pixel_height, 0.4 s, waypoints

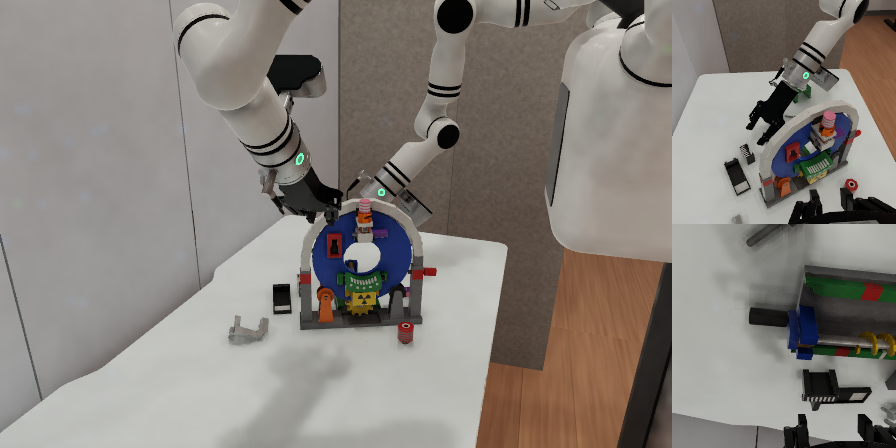R -32 435 937, -69 71 -13, 19 0 -98, 51. L -22 258 684, 25 71 66, 94 -1 -35, 25. Camera 515, 0 37 93, 100 0 0

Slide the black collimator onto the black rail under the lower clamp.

R306274040499501502501 L320216258500500500499
